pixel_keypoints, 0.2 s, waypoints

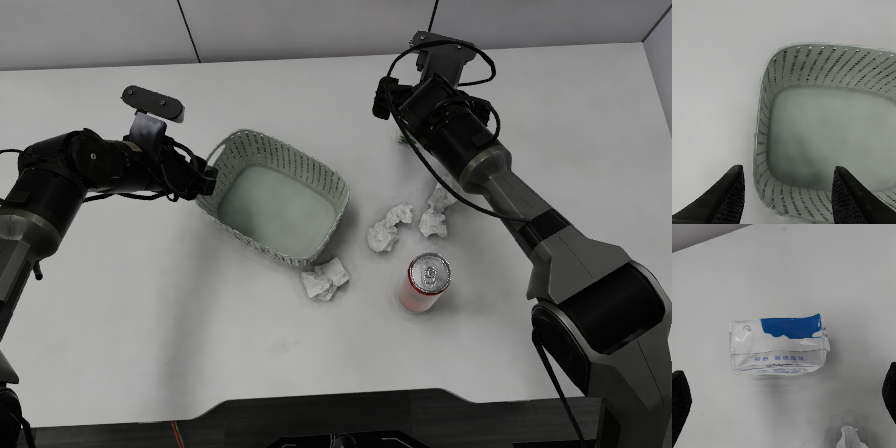R 134 -167 805, 14 -23 96, 96 26 -8, 100. L -190 -74 759, 32 -5 95, 89 36 -28, 45. Camera 858, 0 -32 -95

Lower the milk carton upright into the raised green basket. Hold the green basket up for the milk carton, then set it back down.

R596329500554309500636338498 L305409498382427498346405497
